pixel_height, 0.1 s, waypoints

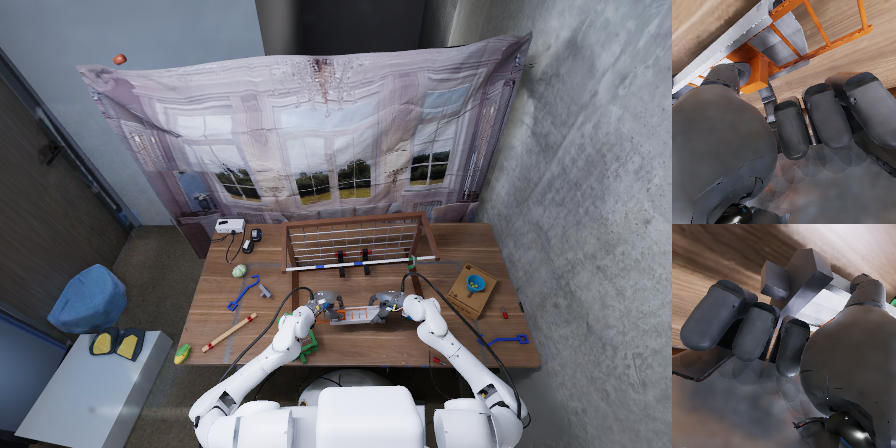R 117 1227 531, -29 90 -32, 3 -33 -94, 61, tips -58 -134 232, -57 -213 233, -17 -147 130, 6 -146 128, 25 -145 122. L -7 1210 538, 28 95 -14, -7 17 98, 10, tips -73 155 215, -75 173 216, -37 148 124, -17 150 124, 3 154 118. Camera 1346, -2 77 63, 100 3 0

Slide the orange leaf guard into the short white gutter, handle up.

R374316120500500500458t500500500i500501500 L351312138500501499490t500500500i500500500r500500500
